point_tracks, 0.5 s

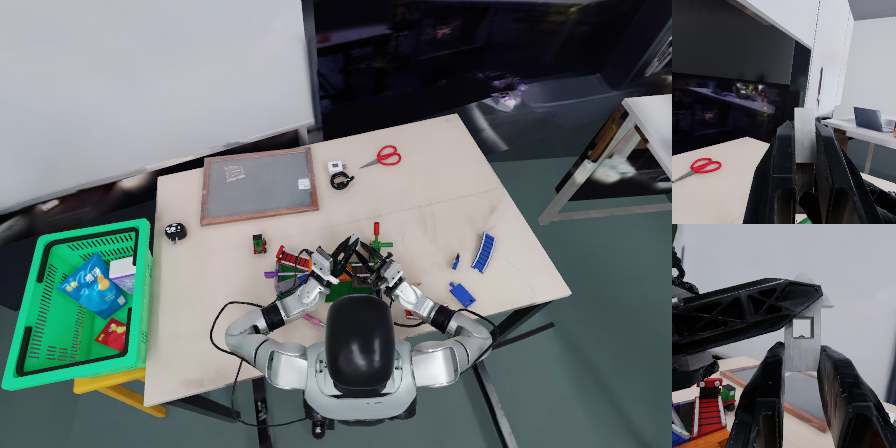R 58 60 988, -71 -71 -1, 68 -69 24, 20. L 43 39 962, 61 -79 1, 70 53 -48, 10. Camera 1095, -2 -51 -86
0: (392.9, 281.7, 0.989)
1: (353.8, 253.5, 0.984)
2: (364.4, 242.4, 0.993)
10: (323.8, 279.2, 0.961)
11: (358.1, 243.5, 0.955)
12: (349.3, 236.8, 0.969)

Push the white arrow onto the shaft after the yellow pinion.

0: (392.9, 281.7, 0.989)
1: (356.5, 250.7, 0.986)
2: (361.9, 245.1, 0.991)
10: (324.0, 279.2, 0.961)
11: (360.6, 245.3, 0.951)
12: (347.5, 235.2, 0.972)
